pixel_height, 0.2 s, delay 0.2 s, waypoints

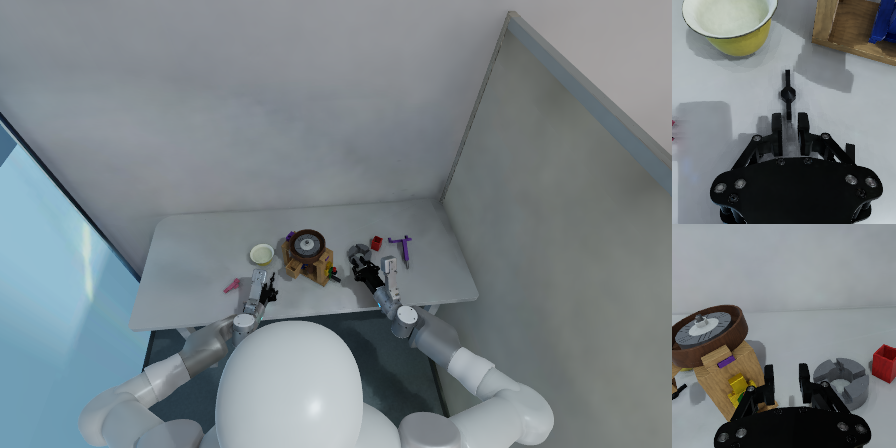R 87 989 635, -46 11 88, 88 19 44, 22. L -228 1111 605, 10 52 85, 99 3 -13, 13. Camera 1142, 1 78 63, 100 -1 0

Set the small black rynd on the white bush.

R358262154500500500499 L269282040469500503519
